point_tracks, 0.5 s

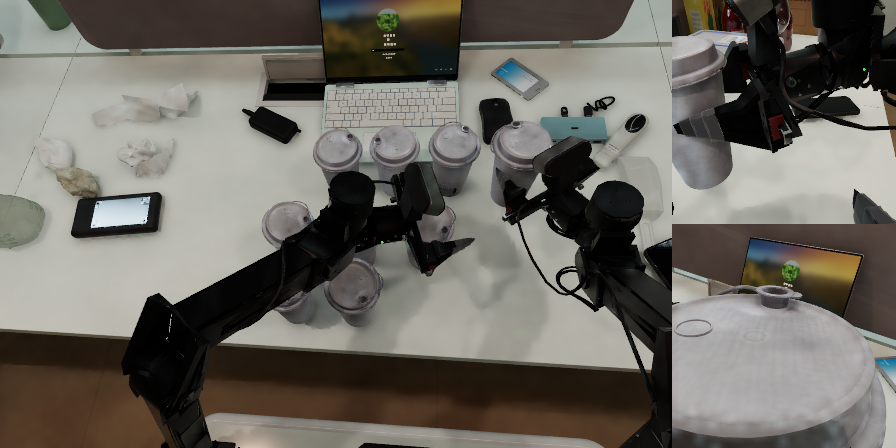R 298 -98 853, -48 -68 56, 86 -48 16, 73. L 184 -12 796, 98 -12 17, 19 85 -50, 87. Camera 930, -11 -46 -88
0: (573.2, 213.2, 0.786)
1: (495.9, 177.0, 0.845)
2: (542.4, 150.7, 0.860)
10: (380.9, 225.4, 0.776)
11: (468.2, 247.0, 0.770)
12: (446.9, 187.5, 0.823)

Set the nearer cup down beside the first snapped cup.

0: (557.3, 201.9, 0.854)
1: (501.3, 157.0, 0.919)
2: (541.4, 143.7, 0.923)
10: (405.9, 289.4, 0.744)
11: (492.8, 276.0, 0.763)
12: (443.3, 225.0, 0.811)
